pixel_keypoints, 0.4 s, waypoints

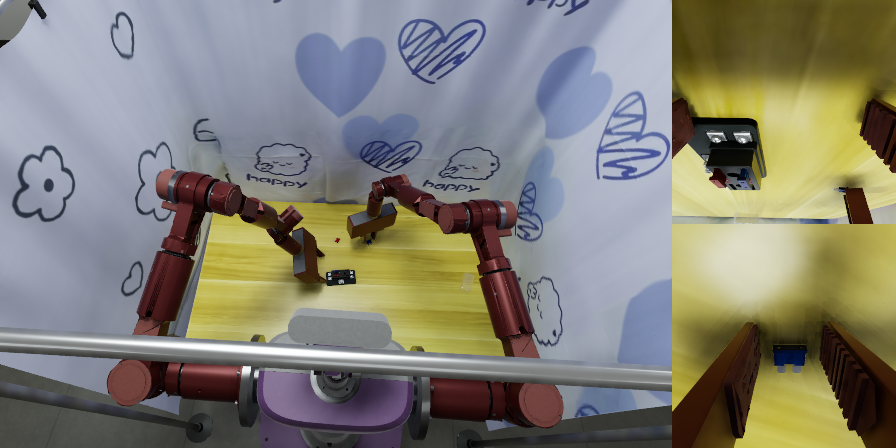R 117 48 1423, -2 51 86, 93 -30 20, 31. L -50 151 1362, 43 42 80, -11 -85 51, 91. Camera 1270, 2 -50 -86

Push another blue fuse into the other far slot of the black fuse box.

R535495502524524502539517503 L469546500484542502487589498
